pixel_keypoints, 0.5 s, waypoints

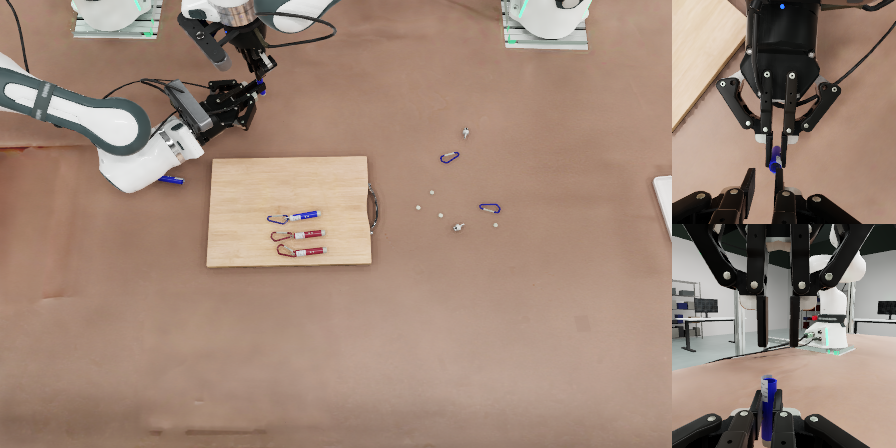R -164 -291 1089, 78 -59 20, 63 74 -24, 13. L -157 -307 1027, 2 30 95, -63 -74 24, 20. Camera 1030, 0 -32 -95

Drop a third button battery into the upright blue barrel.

R376343501419291499425301502 L517297506508340504519358505
